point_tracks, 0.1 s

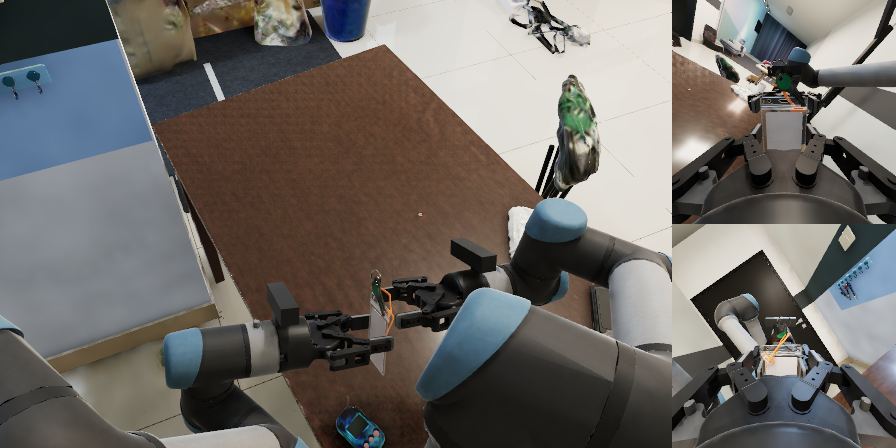R 76 126 814, -95 12 -29, -31 -26 91, 85. L 59 163 819, 95 -6 31, 32 28 -91, 64. Camera 967, 0 -61 -79
0: (458.0, 295.8, 0.848)
1: (401.8, 323.3, 0.766)
2: (374.0, 295.0, 0.861)
10: (297.8, 342.9, 0.781)
11: (386.2, 345.6, 0.781)
12: (364.7, 320.2, 0.857)

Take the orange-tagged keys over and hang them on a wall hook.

0: (496.2, 285.3, 0.856)
1: (444.7, 311.4, 0.774)
2: (412.4, 284.6, 0.869)
10: (297.9, 342.9, 0.781)
11: (380.8, 339.1, 0.799)
12: (369.6, 325.9, 0.839)
